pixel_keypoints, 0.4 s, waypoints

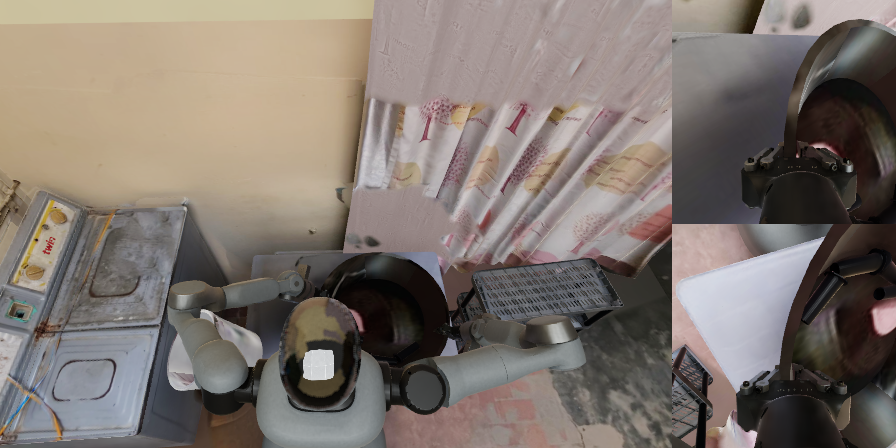R 403 431 1501, -36 24 90, -86 -47 -21, 13. L -27 308 1572, 47 31 83, 87 0 -49, 15. Camera 1560, 2 -56 -83

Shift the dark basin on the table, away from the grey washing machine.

R620664503602665502599662504 L480605504497611507493611502
